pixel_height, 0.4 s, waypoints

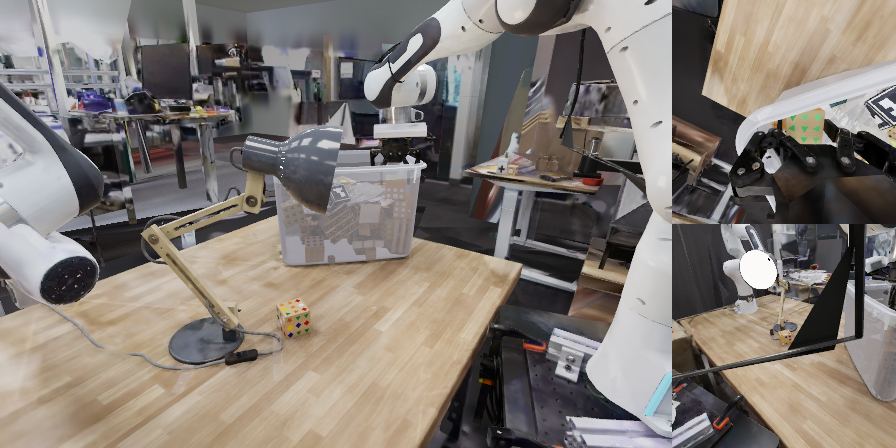R 174 271 1069, 6 100 1, -99 6 11, 73. Camera 505, 0 35 94, 100 -1 0

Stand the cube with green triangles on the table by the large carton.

R395182236500499500500
